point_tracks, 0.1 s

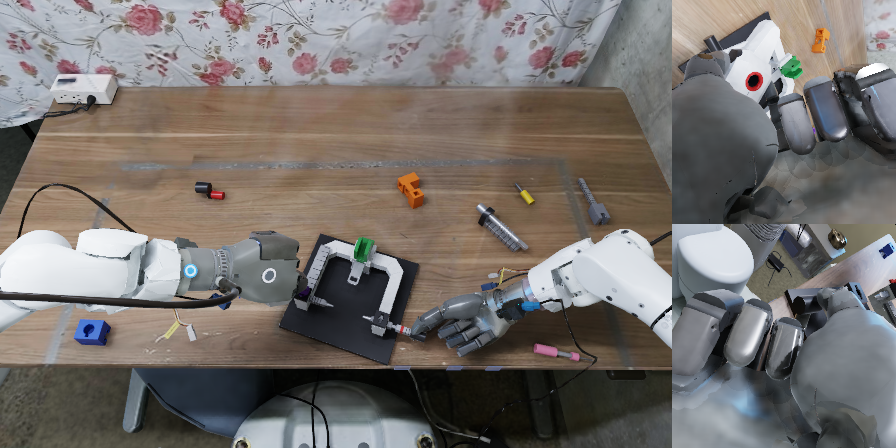R 134 186 838, -90 40 -16, -11 -57 -81, 13, tips -47 -143 236, -47 -164 236, -18 -133 140, 0 -134 138, 15 -145 126. L -101 78 772, -7 -12 99, 97 -23 4, 42, tips -65 139 221, -67 193 221, -27 150 121, -12 153 121, 8 162 108. Camera 866, 0 -55 -84
0: (474.3, 302.7, 0.857)
1: (414.0, 336.0, 0.851)
2: (414.3, 328.5, 0.824)
3: (-0.047, -0.143, 0.236)
4: (-0.047, -0.164, 0.236)
5: (-0.018, -0.133, 0.140)
6: (0.000, -0.134, 0.138)
7: (0.015, -0.145, 0.126)
10: (266.6, 292.8, 0.653)
11: (291.1, 268.8, 0.773)
12: (252.8, 277.9, 0.770)
13: (-0.065, 0.139, 0.221)
14: (-0.067, 0.193, 0.221)
15: (-0.027, 0.150, 0.121)
16: (-0.012, 0.153, 0.121)
17: (0.008, 0.162, 0.108)

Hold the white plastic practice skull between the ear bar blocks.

0: (474.3, 302.8, 0.857)
1: (414.0, 334.6, 0.846)
2: (414.2, 330.1, 0.830)
3: (-0.047, -0.142, 0.236)
4: (-0.047, -0.164, 0.235)
10: (282.2, 293.9, 0.662)
11: (296.8, 272.7, 0.780)
12: (284.4, 274.1, 0.781)
14: (-0.067, 0.192, 0.221)
